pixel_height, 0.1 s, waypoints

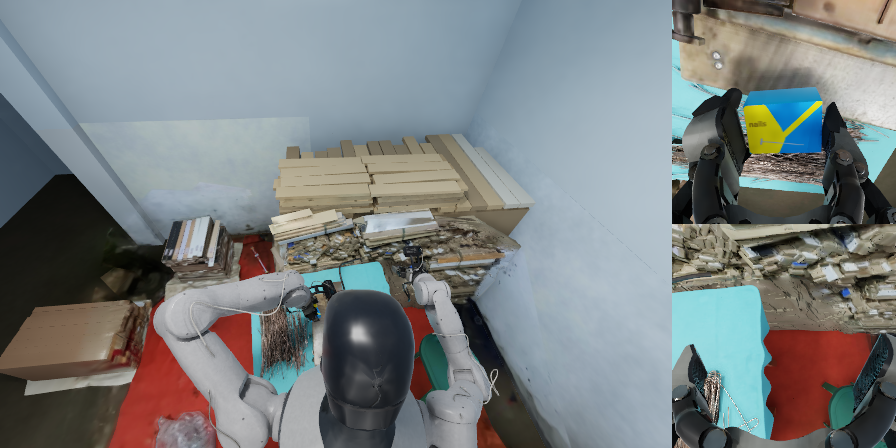R 321 943 616, -9 57 82, 100 2 10, 121. L -71 992 429, 24 97 10, 38 1 -92, 57. Camera 1128, 1 74 67, 100 -2 0

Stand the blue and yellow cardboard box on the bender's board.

R407266184500500500500 L318320128500518500460
